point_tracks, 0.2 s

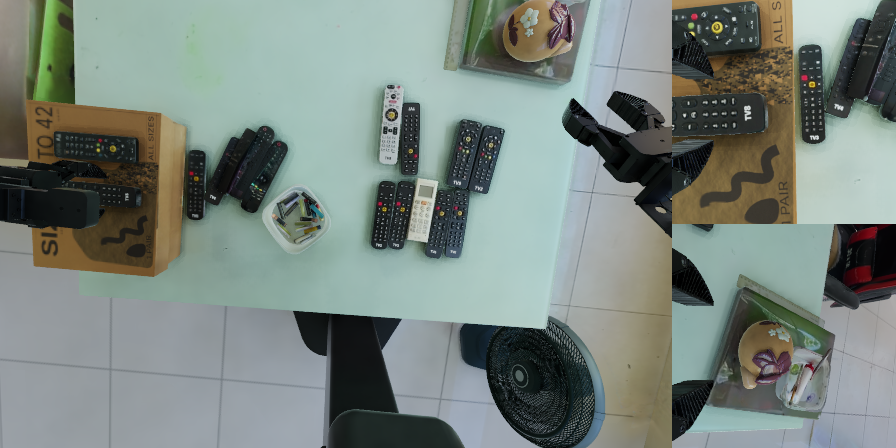R 429 -201 534, -12 -78 61, 99 -16 -2, 65. L -447 -58 592, -1 -13 99, -14 98 12, 55. Camera 788, 0 13 -99
0: (642.8, 149.7, 0.461)
1: (566.8, 108.1, 0.535)
2: (617.8, 99.5, 0.533)
10: (35.7, 195.4, 0.473)
11: (94.7, 213.1, 0.597)
12: (96.4, 172.7, 0.588)

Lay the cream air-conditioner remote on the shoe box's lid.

0: (642.9, 149.6, 0.461)
1: (566.7, 108.2, 0.535)
2: (618.0, 99.4, 0.533)
10: (79.2, 193.1, 0.471)
11: (126.5, 210.8, 0.595)
12: (134.5, 171.3, 0.586)
